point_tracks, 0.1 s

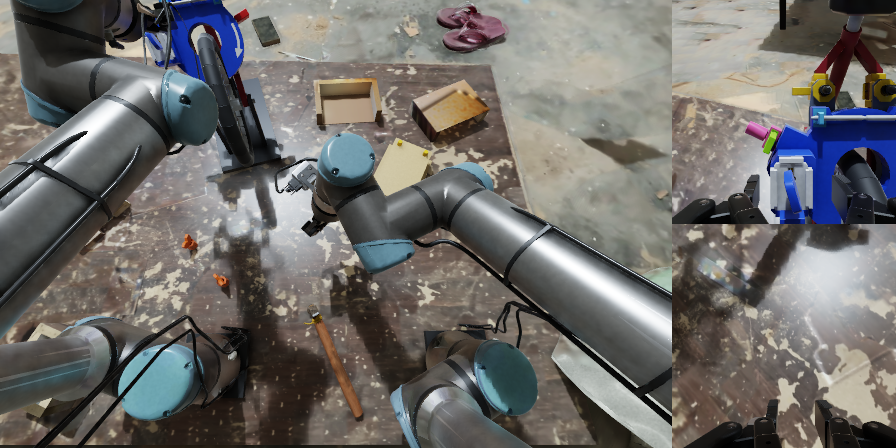R -29 -7 668, -14 26 95, 67 -68 29, 34. L -365 -373 536, -24 -40 89, 95 -27 13, 63. Camera 780, 2 -36 -93
0: (330.0, 204.8, 0.553)
1: (316.4, 228.9, 0.660)
2: (331.7, 213.7, 0.675)
10: (119.3, 14.4, 0.429)
11: (169.9, 27.7, 0.541)
12: (125.2, 35.4, 0.530)

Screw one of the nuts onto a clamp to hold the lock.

0: (276.6, 226.5, 0.550)
1: (273.6, 248.7, 0.657)
2: (290.4, 233.2, 0.672)
10: (119.3, 14.5, 0.429)
11: (170.0, 27.6, 0.541)
12: (125.0, 35.4, 0.530)
